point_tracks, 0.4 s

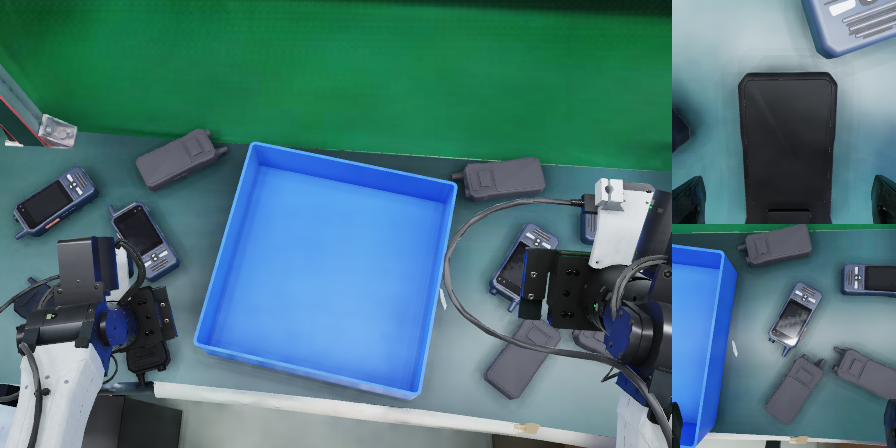R 245 50 671, 3 -15 99, 100 7 -2, 98. L -273 132 896, -6 10 99, 96 -25 9, 81. Camera 949, 0 -32 -95
0: (627.8, 306.8, 0.553)
1: (520.6, 270.0, 0.672)
2: (638.5, 278.4, 0.670)
10: (108.1, 327.1, 0.777)
11: (169.8, 312.6, 0.900)
12: (95.6, 332.5, 0.892)

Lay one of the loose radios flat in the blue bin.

10: (116.8, 330.4, 0.805)
11: (176.1, 318.3, 0.927)
12: (104.8, 337.0, 0.919)
